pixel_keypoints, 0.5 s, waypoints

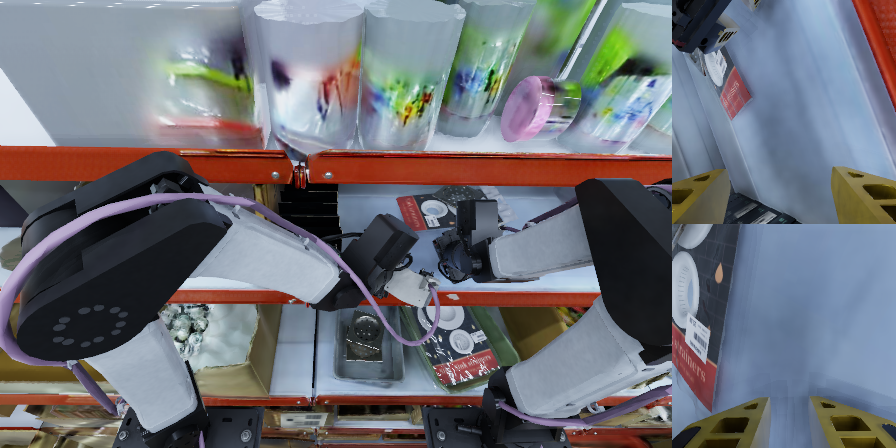R 246 61 699, 6 1 100, 38 92 -3, 19. L 106 71 610, 42 -5 91, -35 92 20, 52. Camera 874, 2 -70 -72

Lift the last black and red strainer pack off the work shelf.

R631522530619497518614526527 L535572500546581501562528499
